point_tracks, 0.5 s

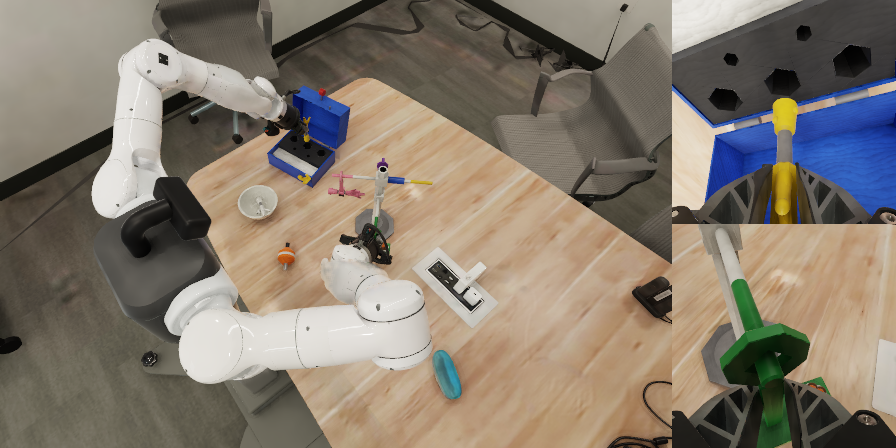R 107 47 1144, 36 -26 90, 89 39 -24, 14. L -103 -327 1358, 47 13 87, -58 -71 41, 13. Camera 1146, 0 -51 -86
0: (360.7, 254.3, 1.037)
1: (368.1, 238.1, 1.148)
2: (378.9, 242.9, 1.140)
10: (285.1, 114.3, 1.253)
11: (303.0, 124.3, 1.365)
12: (308.3, 130.3, 1.351)

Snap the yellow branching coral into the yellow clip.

0: (360.9, 250.8, 1.042)
1: (369.3, 235.5, 1.153)
2: (377.9, 239.3, 1.146)
10: (285.1, 114.3, 1.253)
11: (303.5, 124.9, 1.363)
12: (307.8, 129.7, 1.352)
